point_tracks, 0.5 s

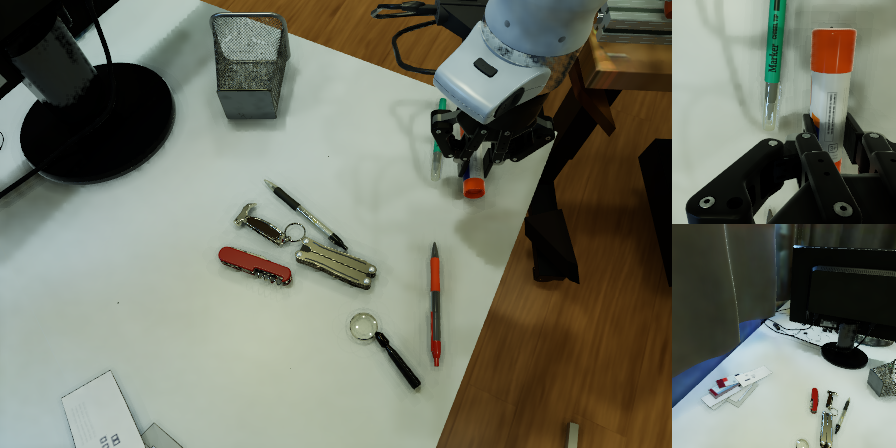R 171 -72 616, 0 46 89, 100 7 -3, 25. Camera 544, 0 -46 -89
0: (503.1, 99.8, 0.510)
1: (455.4, 164.4, 0.617)
2: (492.2, 166.9, 0.616)

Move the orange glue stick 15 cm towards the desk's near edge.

0: (501.6, 107.5, 0.516)
1: (464.6, 171.1, 0.623)
2: (480.7, 172.1, 0.622)
